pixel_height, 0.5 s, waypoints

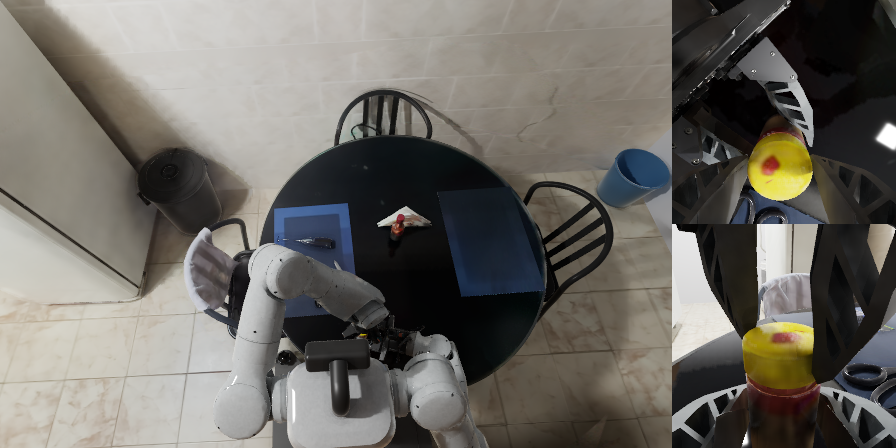R 57 1318 310, -94 20 28, 29 0 96, 41. L 58 1271 309, -1 100 0, -84 -1 -54, 40. Camera 1356, -2 88 48, 100 2 0

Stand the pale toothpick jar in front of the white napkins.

R362332038500500500487 L363329080500571500488
